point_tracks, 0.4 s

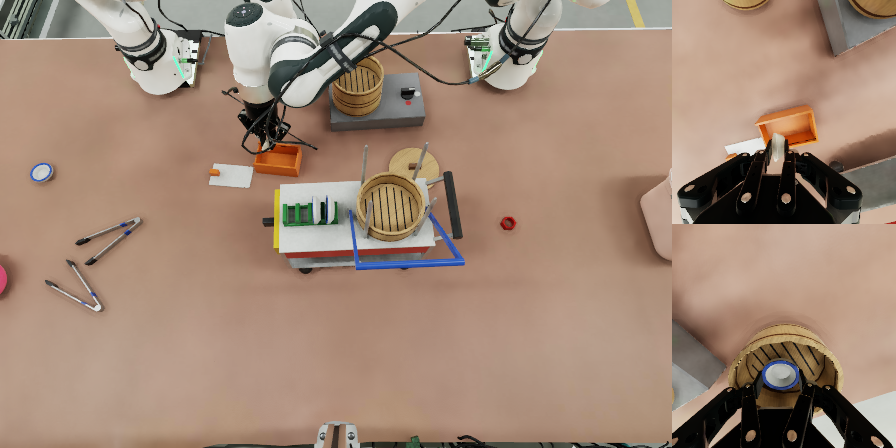R -108 -477 1147, 14 12 98, -88 -45 18, 60. L -179 -213 974, -4 47 88, 93 35 -15, 23. Camera 933, -2 -35 -94
0: (291.2, 47.6, 1.029)
1: (312.4, 75.3, 1.140)
2: (290.4, 65.7, 1.155)
10: (261.7, 109.3, 0.868)
11: (275.5, 145.8, 0.970)
12: (260.8, 140.6, 0.977)

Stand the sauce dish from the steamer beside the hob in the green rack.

0: (291.1, 47.6, 1.030)
1: (306.8, 72.9, 1.144)
2: (295.7, 68.1, 1.151)
10: (261.7, 109.3, 0.868)
11: (271.6, 144.4, 0.972)
12: (264.7, 142.0, 0.975)
